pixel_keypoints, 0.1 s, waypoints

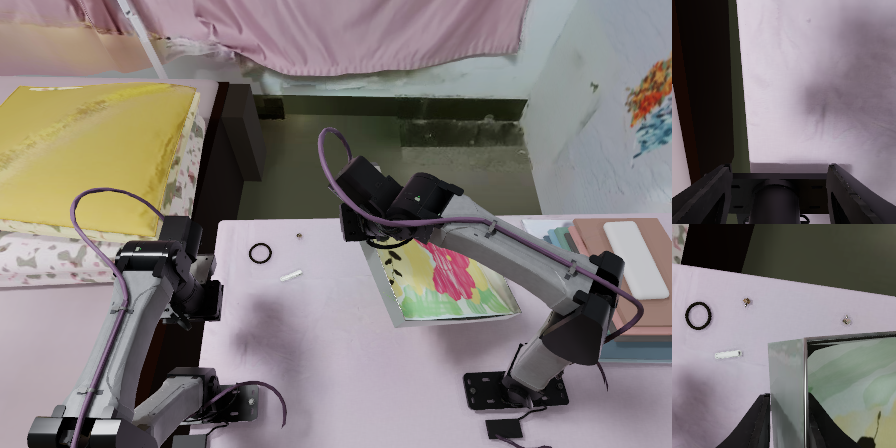R 41 -7 763, -23 2 97, 97 -13 23, 16. L -256 175 783, 1 51 86, 100 -5 1, 49. Camera 912, -2 -50 -86

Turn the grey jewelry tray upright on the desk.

R523534518504529521514524514 L348602499389633500350636500
